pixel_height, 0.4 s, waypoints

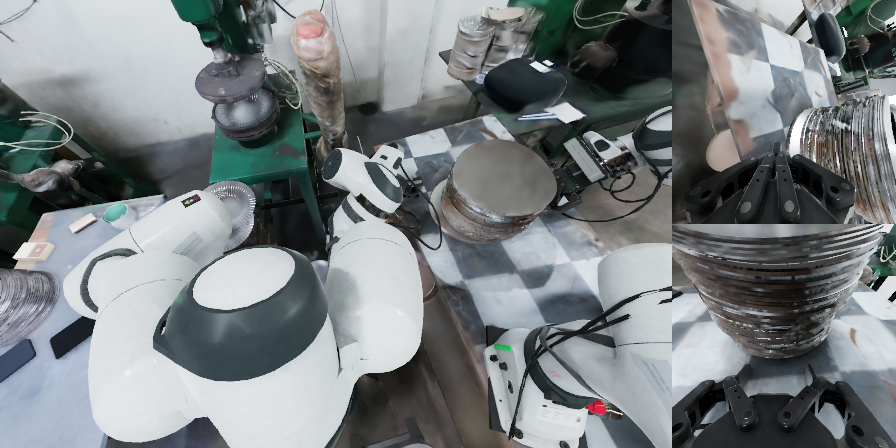R 490 702 450, -74 67 -8, -12 -2 99, 90. L 168 671 466, 63 73 26, 77 -64 -8, 1. Camera 708, -9 87 49, 99 10 0

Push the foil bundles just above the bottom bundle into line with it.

R531201014499507494500 L417200029494506495499
